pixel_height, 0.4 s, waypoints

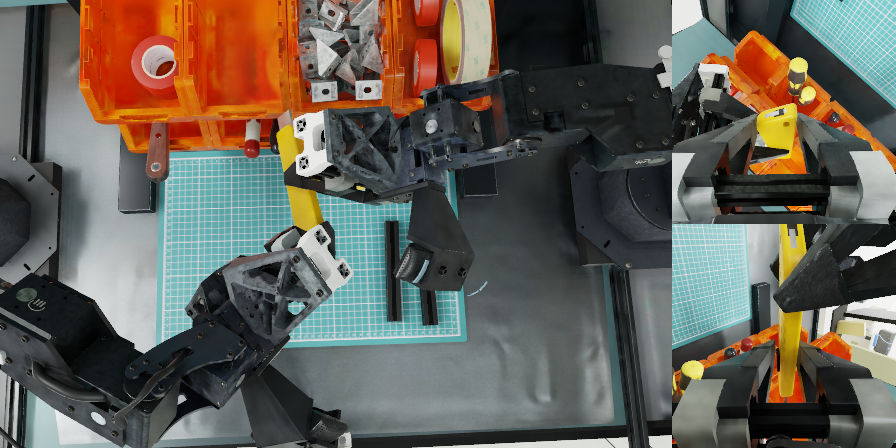R -33 499 132, -77 64 -7, -64 -77 -3, 14. L -27 491 70, 46 68 57, -69 67 -25, 30. Camera 810, -1 98 18, 100 1 0

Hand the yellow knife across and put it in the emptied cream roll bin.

R305182310500499500514 L311241319500500500470
